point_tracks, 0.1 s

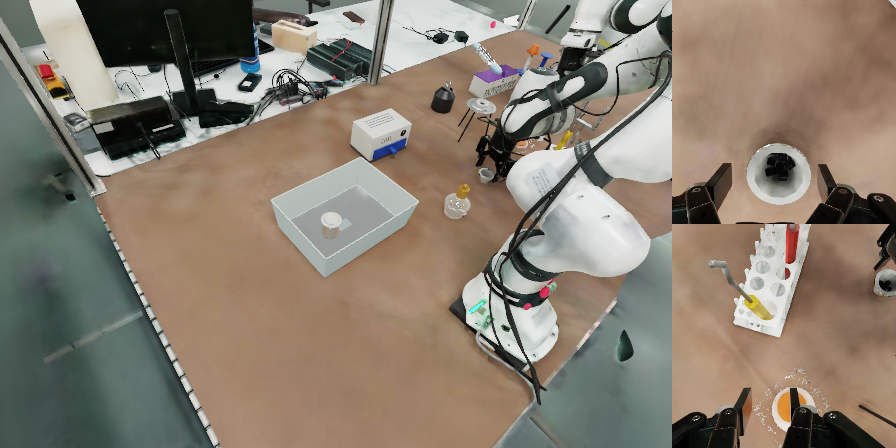R 736 -399 1199, -7 86 51, -100 -6 -3, 37. L 500 -169 1188, -8 64 76, 41 72 -56, 78. Camera 788, 7 -65 -76
0: (570.3, 66.4, 1.138)
1: (564.0, 105.8, 1.200)
2: (547.3, 104.5, 1.198)
10: (502.1, 143.7, 1.097)
11: (496.3, 182.7, 1.161)
12: (477.1, 163.9, 1.216)

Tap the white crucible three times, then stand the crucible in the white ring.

0: (570.3, 66.5, 1.138)
1: (564.0, 105.8, 1.201)
2: (547.3, 104.5, 1.199)
10: (502.2, 143.9, 1.097)
11: (492.7, 179.1, 1.171)
12: (481.3, 168.1, 1.204)
